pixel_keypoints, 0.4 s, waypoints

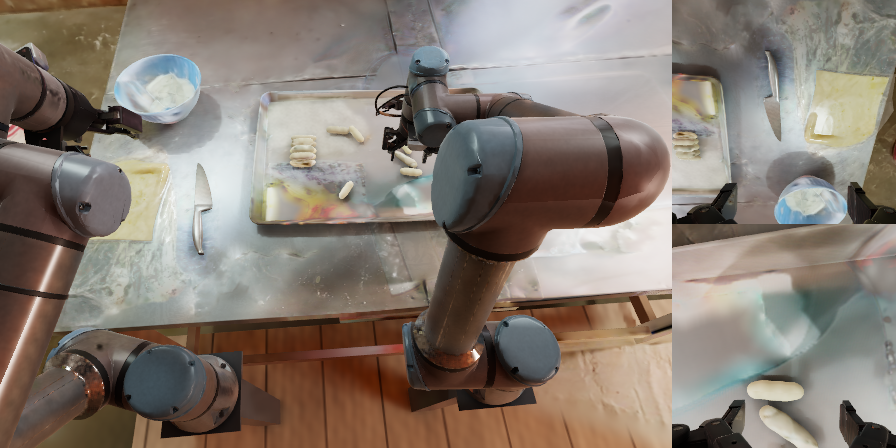R 189 -174 1062, 2 47 88, -99 -9 7, 77. L -383 -151 677, -5 2 100, -100 5 -5, 87. Camera 927, -1 -47 -88

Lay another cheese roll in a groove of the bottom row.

R582378541594422537556417538 L230335500240368500309364500
